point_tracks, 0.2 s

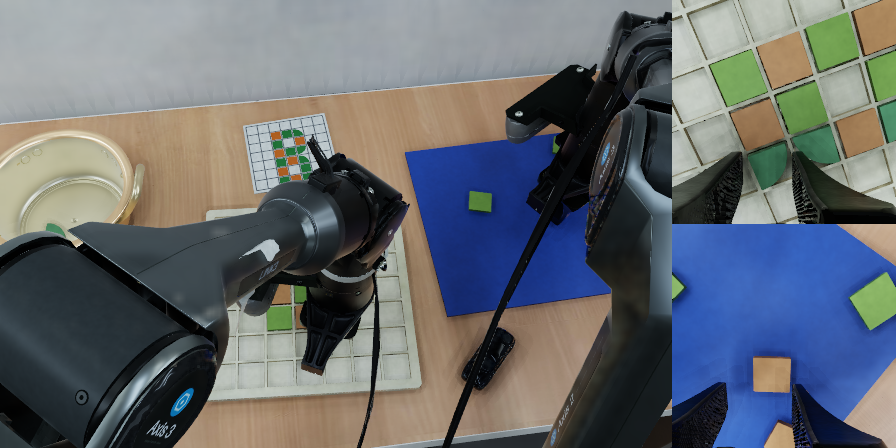R 262 -27 750, -1 53 85, 79 -52 33, 44. L -3 92 683, -7 47 88, 29 -84 46, 33. Camera 655, 0 -52 -86
0: (605.2, 131.6, 0.648)
1: (548.2, 214.9, 0.739)
2: (586.2, 186.1, 0.760)
10: (342.1, 265.0, 0.578)
11: (340.5, 290.2, 0.696)
12: (325.7, 336.3, 0.671)

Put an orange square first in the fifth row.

0: (605.0, 131.7, 0.648)
1: (547.7, 215.3, 0.739)
2: (586.4, 186.0, 0.761)
10: (340.9, 266.4, 0.577)
11: (339.0, 291.4, 0.695)
12: (324.2, 336.7, 0.671)
